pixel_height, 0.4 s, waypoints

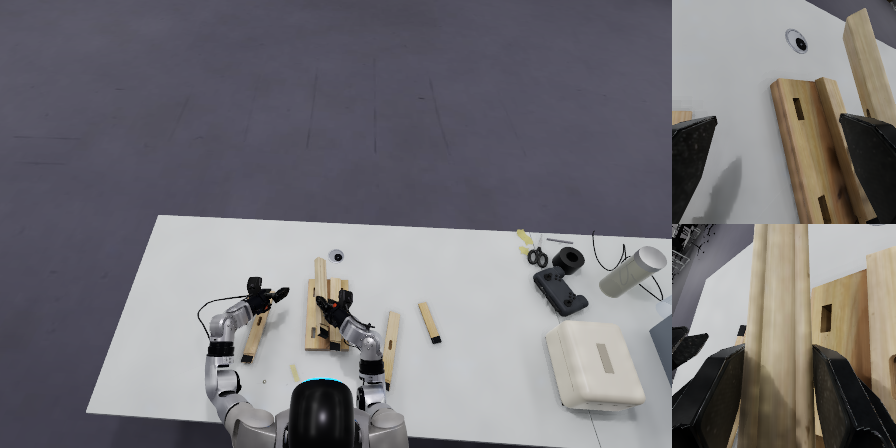R -10 1086 483, -51 45 74, 74 67 10, 34. L -148 1082 510, 52 51 68, 81 -55 -21, 70. Camera 1207, 2 82 57, 100 -3 0

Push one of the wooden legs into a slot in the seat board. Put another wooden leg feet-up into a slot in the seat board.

R320307094495505454466 L267298080499497546501
